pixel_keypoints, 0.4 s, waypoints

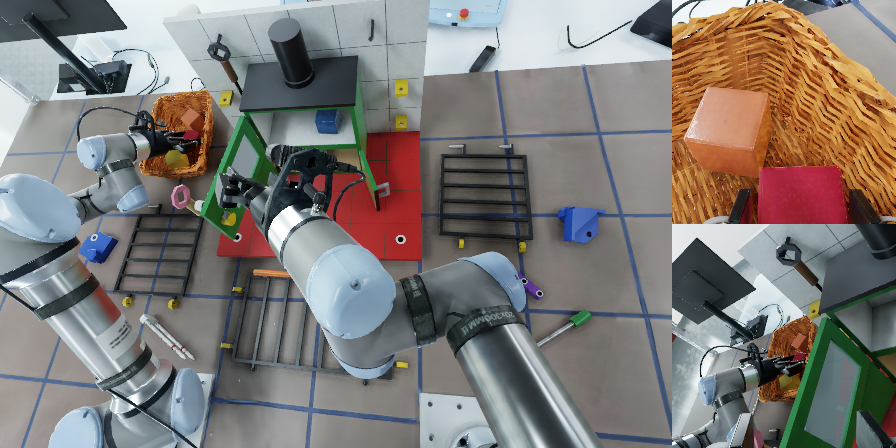R -130 -73 555, -49 -45 75, 83 4 56, 63. L -452 -266 1120, 44 -31 84, 87 39 -31, 61. Camera 895, -16 -38 -91

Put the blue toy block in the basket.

R445479499388425497442434502 L304351418349351426332341425
